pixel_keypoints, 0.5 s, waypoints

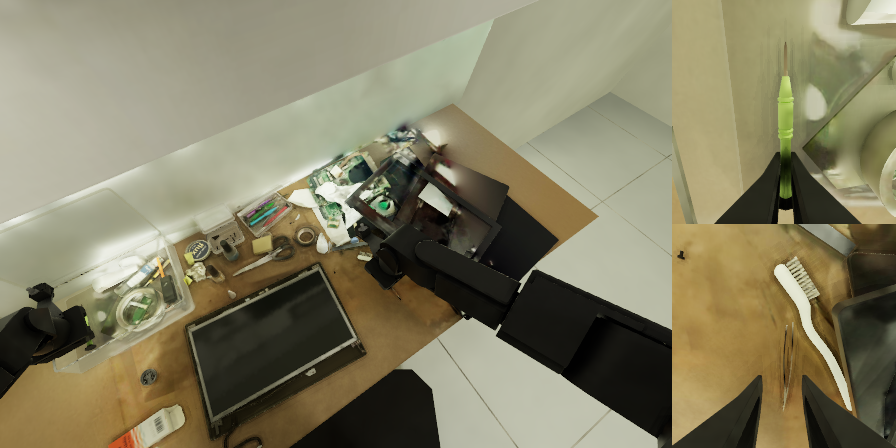R 111 118 687, -5 46 89, 76 -56 33, 31. L -531 239 638, -8 38 92, 84 -47 26, 8. Base. Camera 694, 0 -50 -86

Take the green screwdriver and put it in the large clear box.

R561548501540589499558565502 L206664502258663500248672503 B500500500
